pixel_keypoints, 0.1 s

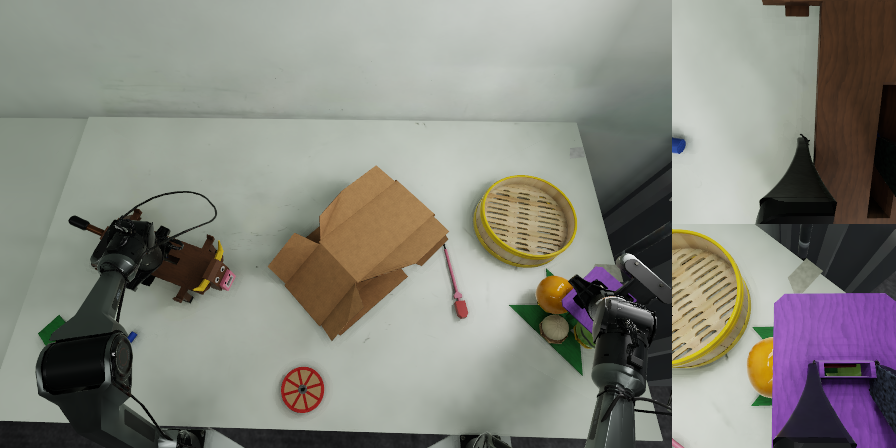R 494 148 772, 44 5 90, 63 70 -35, 39. L -410 94 939, -22 33 92, 35 -85 39, 51. Camera 943, -2 -43 -91

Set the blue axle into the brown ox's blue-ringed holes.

R774633499760613491769626508 L309540493327544493312581495
